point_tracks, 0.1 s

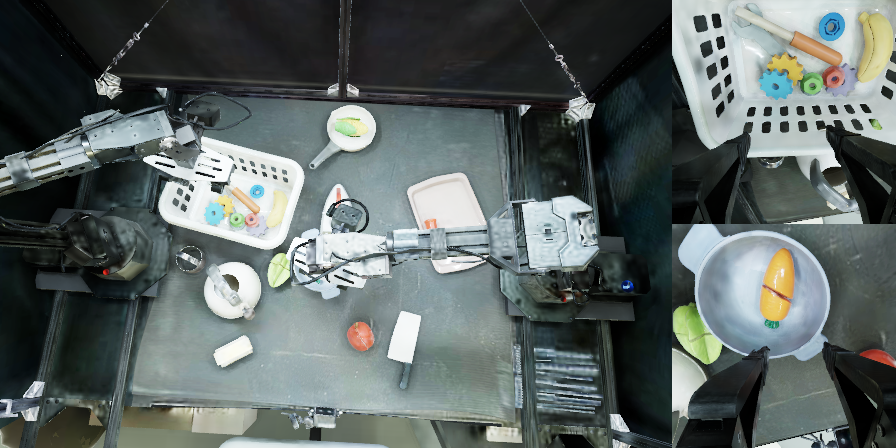R -17 104 868, 0 26 97, 92 37 -10, 41. L -262 -75 838, -2 26 96, 97 23 -5, 60. Camera 962, 0 -26 -97
0: (326.4, 265.3, 0.752)
1: (313.7, 269.4, 0.871)
2: (341.4, 280.9, 0.865)
10: (182.7, 161.4, 0.722)
11: (222.3, 190.7, 0.836)
12: (183.4, 181.4, 0.840)

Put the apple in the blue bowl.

0: (331.6, 270.5, 0.734)
1: (317.5, 275.2, 0.852)
2: (346.4, 284.4, 0.847)
10: (182.7, 161.4, 0.722)
11: (222.4, 190.8, 0.836)
12: (183.3, 181.4, 0.840)
